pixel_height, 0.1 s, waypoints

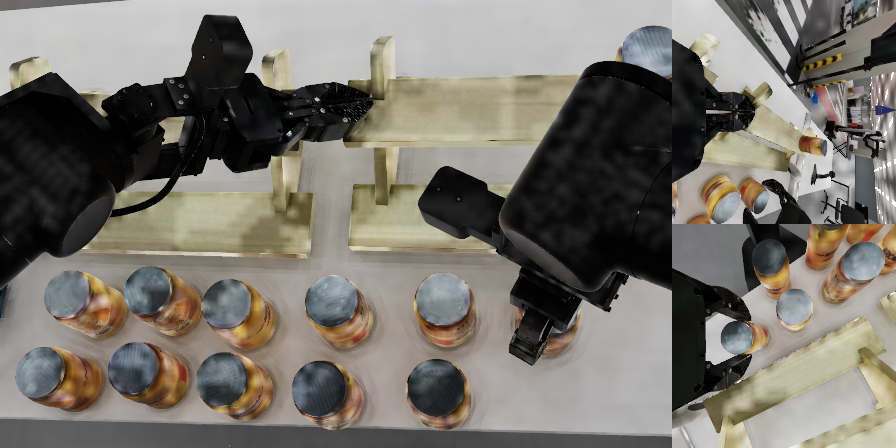R 72 793 197, 1 100 0, 56 0 83, 64. L -113 702 408, 76 55 35, 41 1 -91, 0. Camera 853, -18 92 36, 98 19 0

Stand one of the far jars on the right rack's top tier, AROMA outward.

R550311081500501501488 L354118139498499503500
